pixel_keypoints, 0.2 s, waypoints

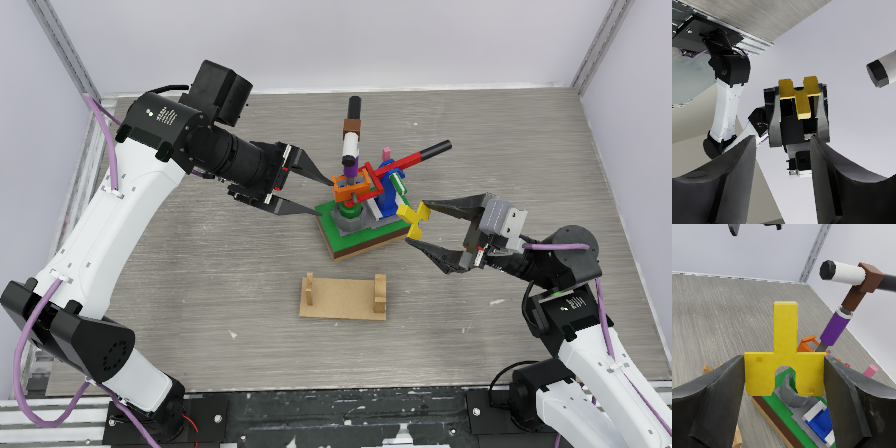R 124 -2 775, -92 -38 6, 39 -91 16, 55. L -28 -39 749, 68 30 67, 37 -93 5, 39. Camera 959, -1 -51 -86

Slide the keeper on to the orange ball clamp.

R630540510546518505565458493 L413410500488429500472488500
